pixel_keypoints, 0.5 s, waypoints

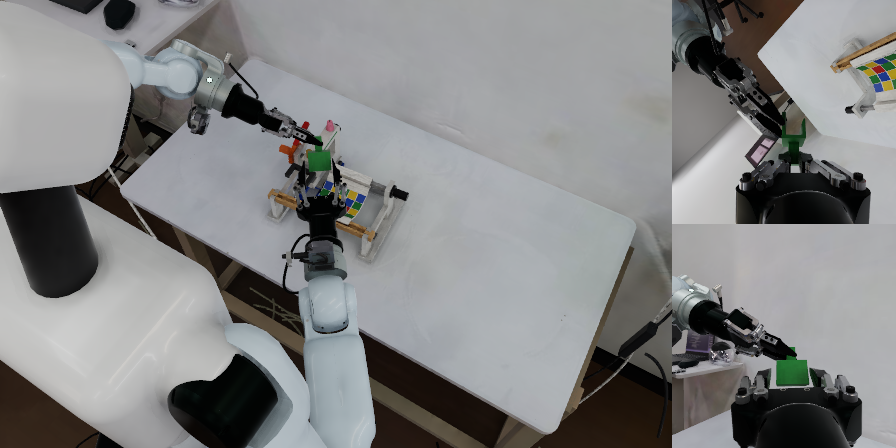R -34 -116 1107, -7 -87 48, 100 -8 0, 55. L -35 -160 1116, 90 41 13, -2 -27 96, 14. Camera 1183, -2 -55 -84

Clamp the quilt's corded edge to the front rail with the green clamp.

R487499494464422495505417495 L426339500482378494482380506
